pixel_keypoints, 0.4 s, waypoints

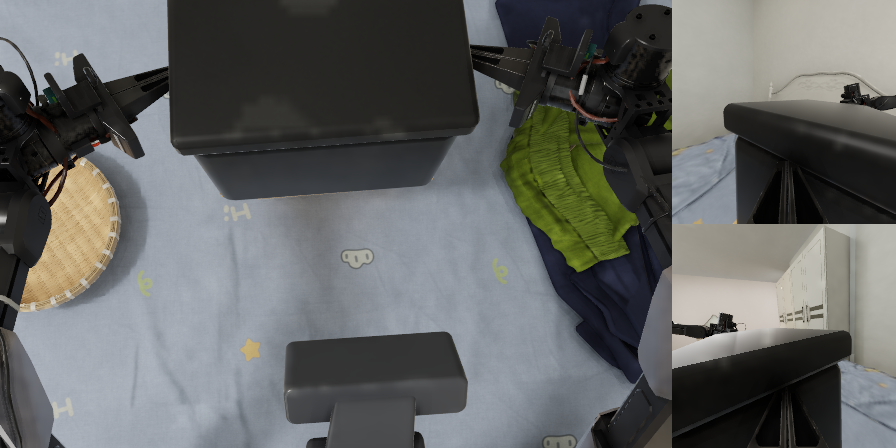R 143 -185 639, -92 -33 23, 39 -87 30, 0. L -178 -160 631, 82 -50 28, 57 78 -26, 0. Camera 835, 0 -22 -97

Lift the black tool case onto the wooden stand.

R728249485613218471619195469 L241310484354249471345226469
